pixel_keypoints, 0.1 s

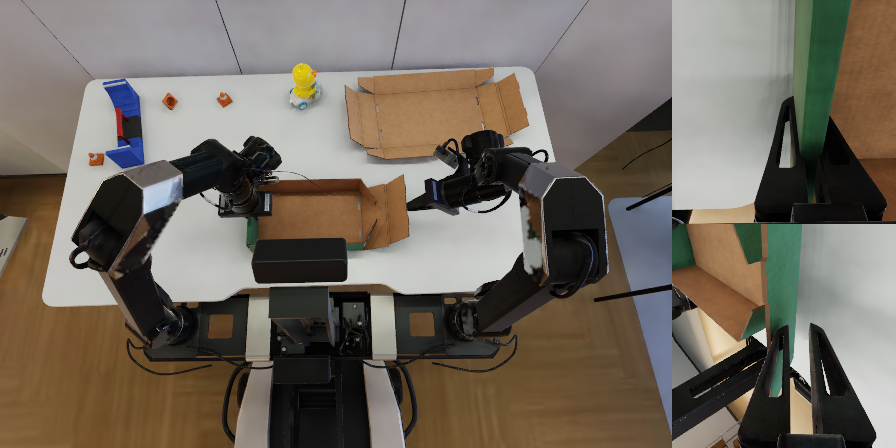R 161 -37 790, -72 22 65, 69 21 69, 14. L -186 -17 834, 1 32 95, 100 -3 0, 9. Camera 820, 0 -31 -95

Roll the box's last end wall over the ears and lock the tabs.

R622451493563468481574477497 L405458500422489500414489500
